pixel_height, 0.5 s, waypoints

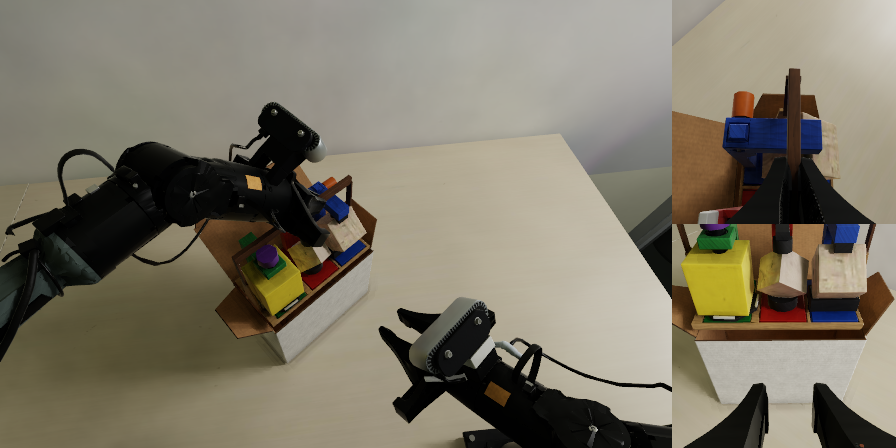R 78 475 170, -61 46 65, 73 1 68, 29. L -30 409 319, 51 73 46, 68 0 -74, 7. Camera 723, 0 82 57, 100 0 0

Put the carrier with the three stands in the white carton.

R398328248499500500501 L316202310501500502493
